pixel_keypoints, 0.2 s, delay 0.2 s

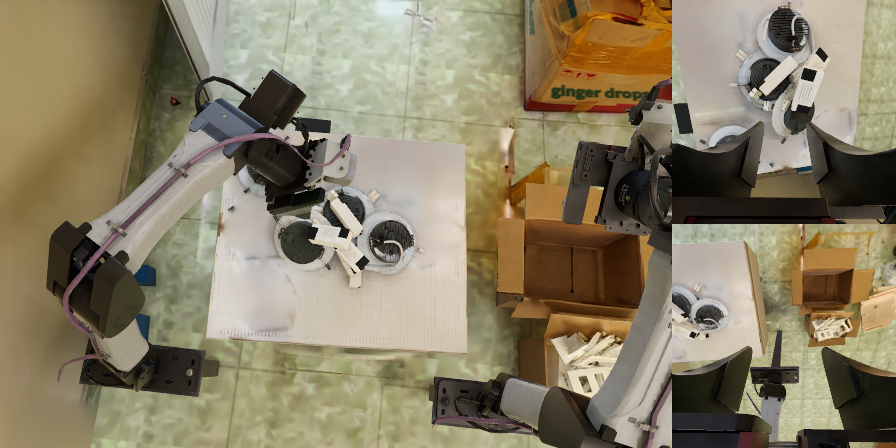R 355 -23 748, 7 -25 97, 99 13 -4, 87. L -44 -42 917, 61 38 70, -13 91 -39, 53. Camera 1037, 0 -25 -97

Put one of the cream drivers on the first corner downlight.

R805508500 L433434508474524495488472495
